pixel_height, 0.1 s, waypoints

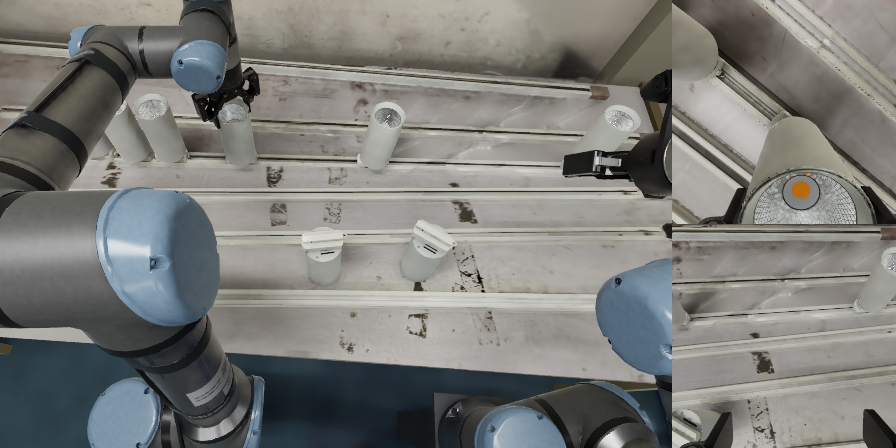R 387 479 310, 6 88 47, 100 -2 -9, 88. L -223 704 594, -8 100 0, 78 6 62, 76. Camera 892, 1 91 42, 100 -2 0

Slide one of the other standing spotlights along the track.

L245118186501501500460
